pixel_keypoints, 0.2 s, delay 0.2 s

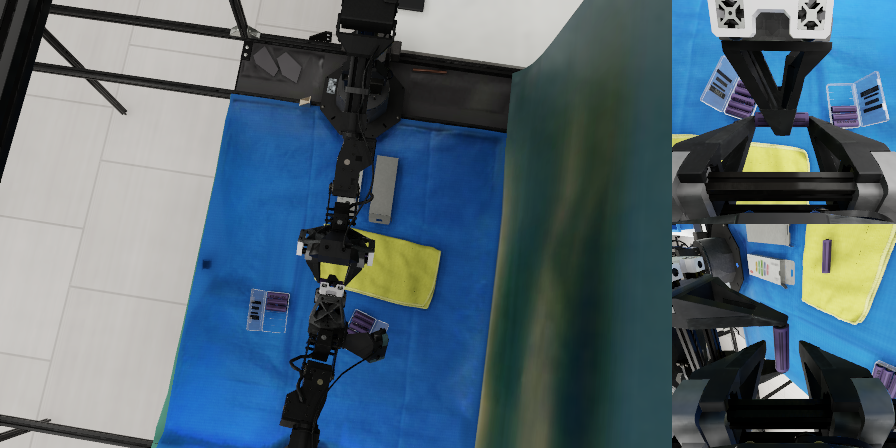R -7 129 1107, 12 -62 77, -10 77 63, 30. L -8 113 1109, -12 86 50, -99 -15 2, 48. Camera 1302, 0 -18 -98

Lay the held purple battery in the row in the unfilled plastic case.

R489661500497587507495600493 L503508499482579499512585499
